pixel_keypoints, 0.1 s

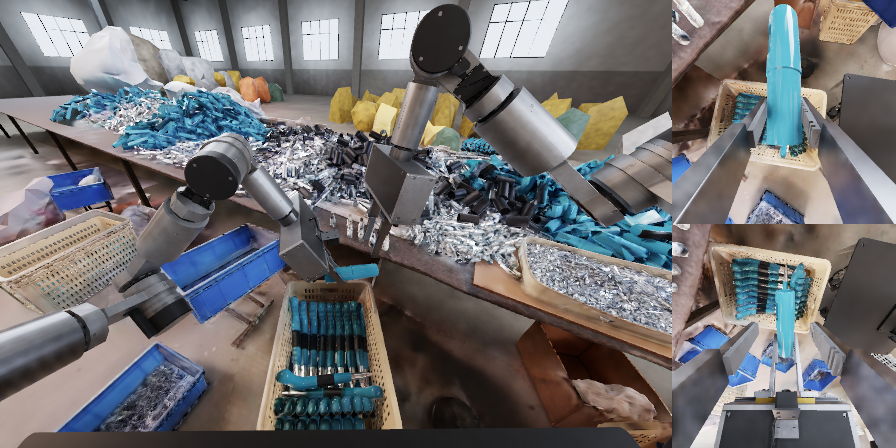R 71 37 453, -18 83 52, 16 55 -82, 49. L 5 109 486, 49 68 55, 17 55 -82, 29. Base. Camera 449, 1 -83 -56

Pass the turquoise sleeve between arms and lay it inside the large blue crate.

R553446500531512505540547494 L461510570494562595492553543 B500500499
